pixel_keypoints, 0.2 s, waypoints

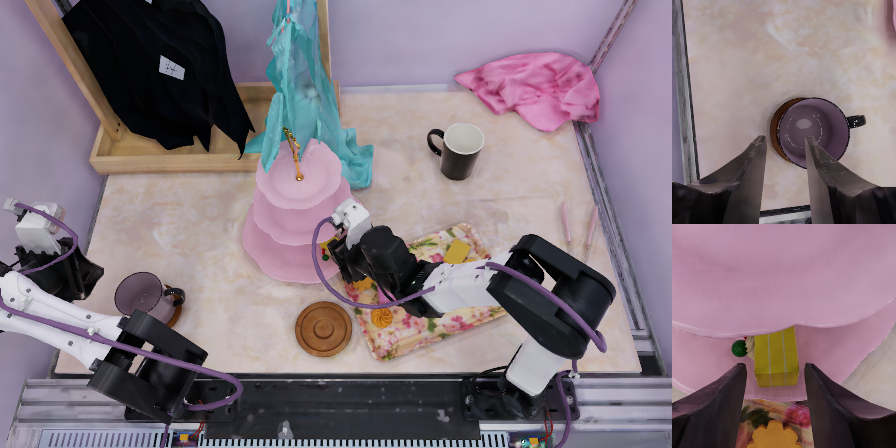R 15 52 1005, -56 -36 74, 76 -58 29, 44. L -418 76 844, 17 -39 91, 99 4 -16, 29. Camera 954, -5 -50 -86

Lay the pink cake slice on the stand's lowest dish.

R559591476505566477532534479 L204623499268569499239566500
